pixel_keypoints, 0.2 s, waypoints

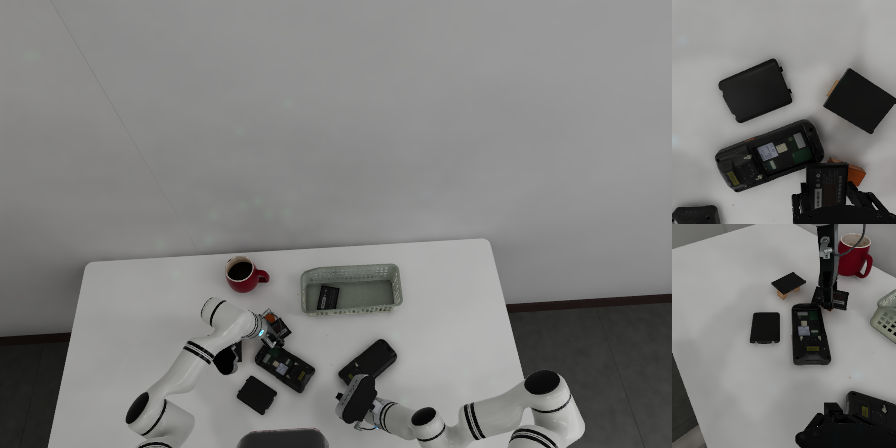R 12 412 1126, -49 12 86, 53 -74 41, 0. L -162 283 1231, 18 31 94, -63 -70 35, 52. Camera 1275, 0 -49 -87

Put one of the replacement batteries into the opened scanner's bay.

R533774500503764500507753500 L422659498432653496443684497
